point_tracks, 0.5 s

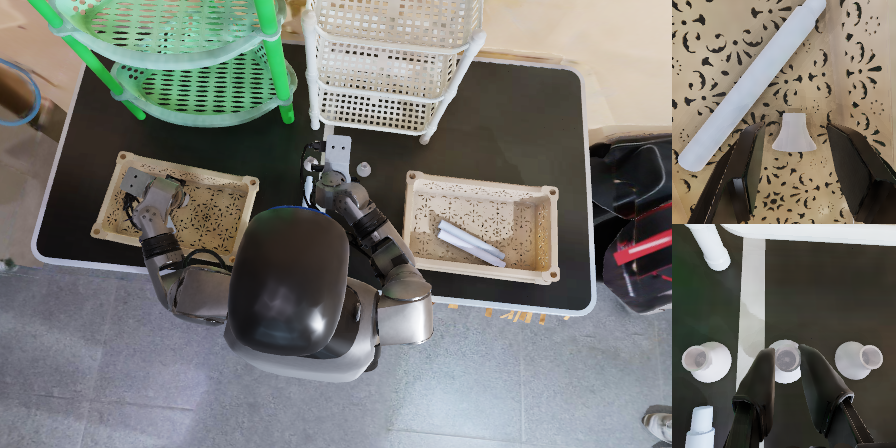R 3 -141 947, 6 -52 85, 100 9 -1, 17. L -358 -62 919, -26 -5 97, 39 -92 6, 42. Camera 920, 2 -24 -97
0: (334.2, 185.0, 0.844)
1: (329.5, 161.2, 0.947)
2: (345.6, 162.6, 0.946)
10: (166.0, 194.4, 0.803)
11: (179.3, 182.9, 0.921)
12: (167.6, 208.5, 0.917)

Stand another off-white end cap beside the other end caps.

0: (334.2, 187.2, 0.855)
1: (333.2, 163.7, 0.958)
2: (341.9, 164.5, 0.957)
10: (168.6, 195.7, 0.824)
11: (181.1, 185.2, 0.941)
12: (170.5, 208.8, 0.938)
